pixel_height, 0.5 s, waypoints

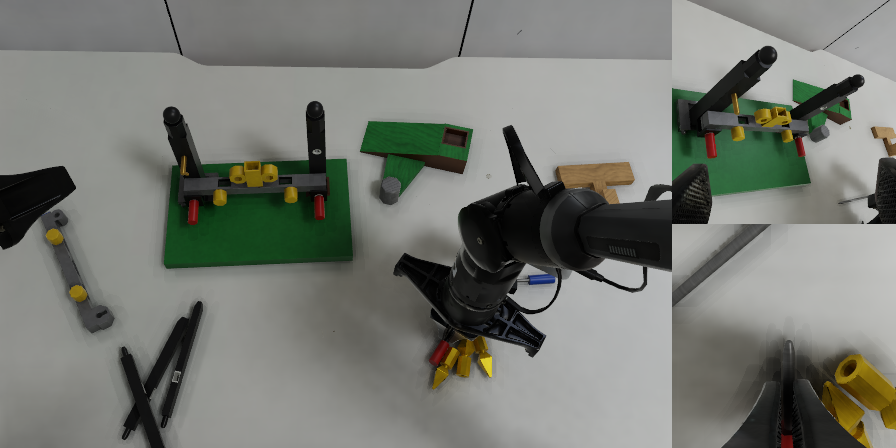R 132 682 224, -5 100 -8, 83 0 -56, 4. L -249 449 265, 55 44 71, 73 -66 -16, 69. Camera 700, 0 89 47, 100 0 0

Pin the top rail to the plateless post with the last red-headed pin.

R413281043501458500496 L035193251500500500501
